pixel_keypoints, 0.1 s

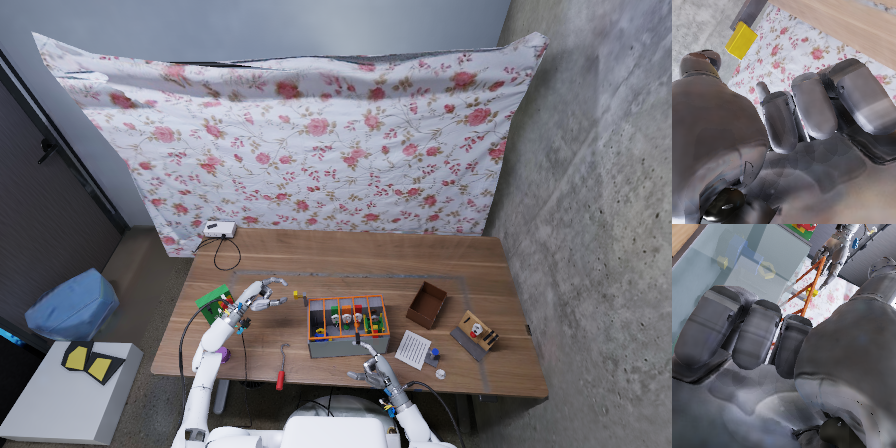R 54 459 1144, -98 -11 13, -17 65 -74, 94, tips -65 -110 234, -63 -222 232, -22 -137 133, -3 -139 130, 16 -145 125. L -183 246 1224, 94 17 28, -6 -76 65, 44, tips -78 137 222, -79 192 222, -35 144 124, -15 144 123, 4 153 118. Camera 1332, -2 -65 -76

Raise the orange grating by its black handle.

R553707480519674480513723480i500500500 L415597500449589503449617497
